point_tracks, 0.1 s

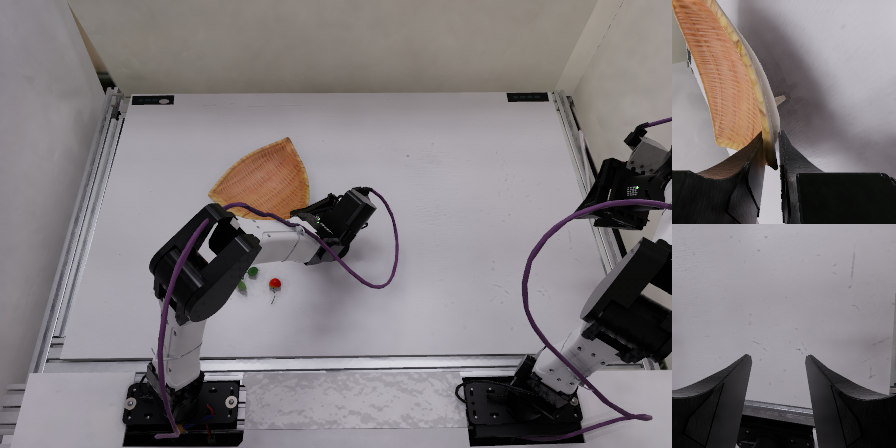R 463 -16 916, -23 0 97, 93 30 22, 45. L -79 -20 1063, -23 -40 89, 40 79 46, 11. Camera 963, -1 -51 -86
0: (644.7, 213.6, 0.799)
1: (575.3, 209.5, 0.908)
2: (604.5, 220.4, 0.923)
10: (308.9, 238.4, 0.957)
11: (301.7, 220.2, 1.070)
12: (295.3, 208.3, 1.056)

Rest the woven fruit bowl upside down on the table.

0: (644.7, 213.6, 0.799)
1: (575.2, 209.5, 0.908)
2: (604.7, 220.5, 0.923)
10: (305.5, 226.8, 0.920)
11: (301.6, 206.8, 1.032)
12: (296.6, 199.2, 1.024)
